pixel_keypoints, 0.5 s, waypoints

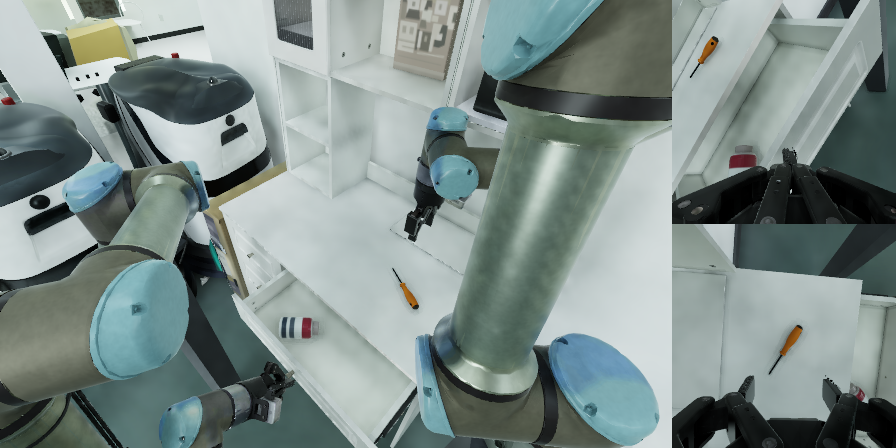R 220 18 845, 0 72 69, -65 53 -55, 75. L -122 401 812, 48 18 86, -8 98 -16, 0. Camera 870, 0 -72 -70

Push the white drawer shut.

R592457500591497497575524503 L424759535456748530457731531
